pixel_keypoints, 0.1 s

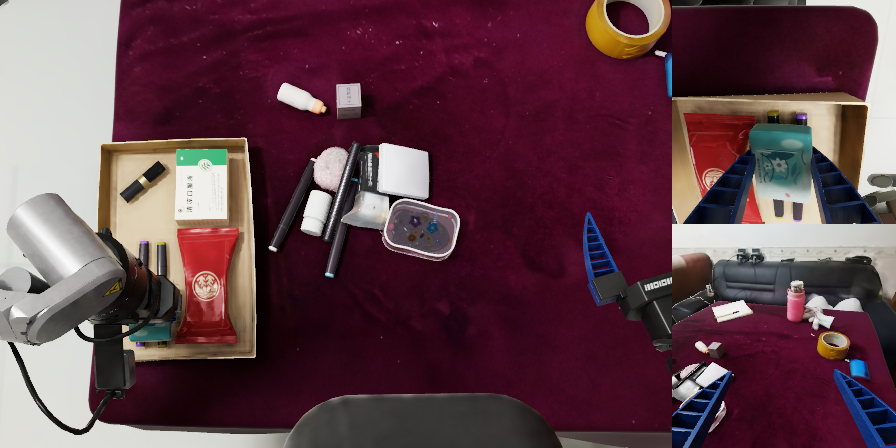R 335 -11 932, -26 -85 46, 96 -26 7, 102. L -246 123 1103, 8 34 94, -100 7 6, 47. Camera 1151, 0 -23 -97

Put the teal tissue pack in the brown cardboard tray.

L286603504307639503324637505
